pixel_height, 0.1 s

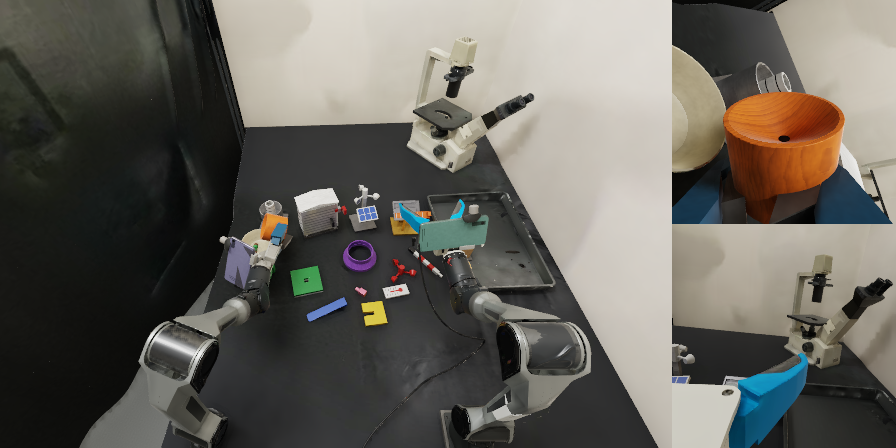R 262 643 638, -8 3 100, 100 -4 9, 151. L -201 745 630, -2 21 98, 39 -90 20, 79. Camera 858, -1 75 66, 100 1 0

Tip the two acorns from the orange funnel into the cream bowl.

R429203215 L272226122501497481490
